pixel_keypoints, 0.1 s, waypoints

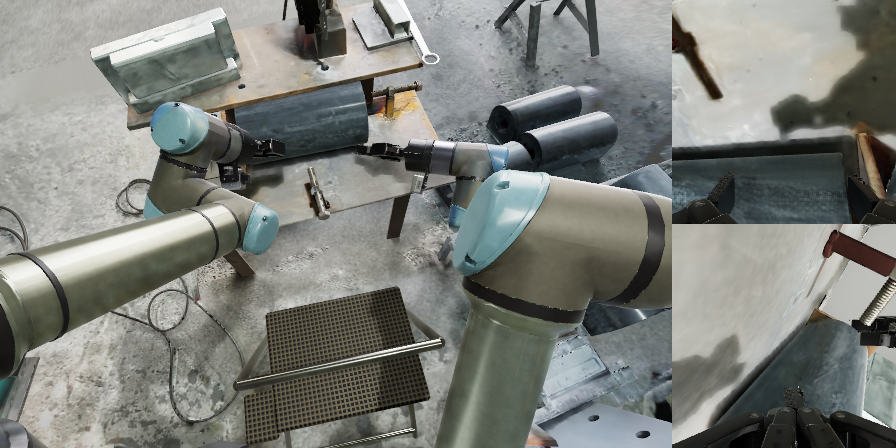R 65 -183 842, -92 -18 36, -37 4 -93, 0. L -174 -163 809, 20 -7 98, -98 5 20, 88. Camera 730, -5 -45 -89

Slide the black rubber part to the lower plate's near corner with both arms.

R574397502527391501525389501 L404386495407400496449393496
